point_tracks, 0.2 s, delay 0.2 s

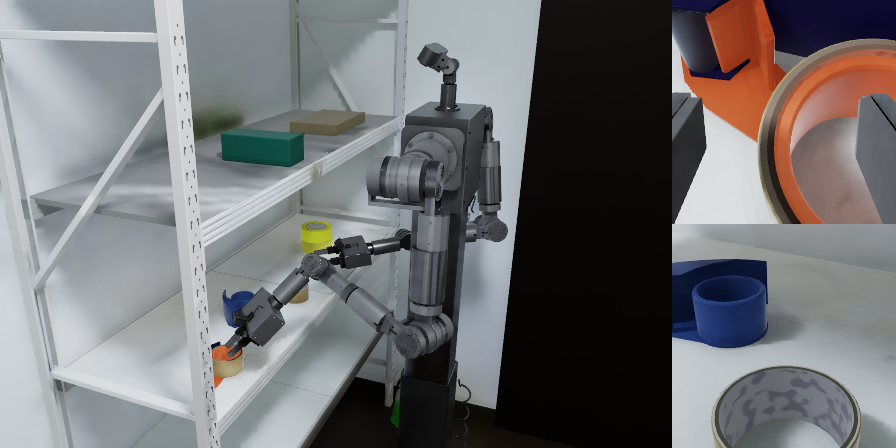R -53 110 1916, -98 17 -8, -14 -34 93, 80. L -267 316 1510, -70 72 4, -29 -33 90, 37. Camera 900, 0 -94 -34
0: (355.9, 251.4, 1.926)
1: (321.4, 264.2, 1.870)
2: (317.9, 252.1, 1.963)
10: (263.8, 314.5, 1.505)
11: (229.9, 342.1, 1.536)
12: (232.8, 353.8, 1.484)

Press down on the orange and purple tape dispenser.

0: (355.8, 251.4, 1.926)
1: (321.3, 264.1, 1.870)
2: (317.9, 252.0, 1.963)
10: (263.5, 317.3, 1.505)
11: (229.4, 344.3, 1.539)
12: (232.6, 357.3, 1.482)
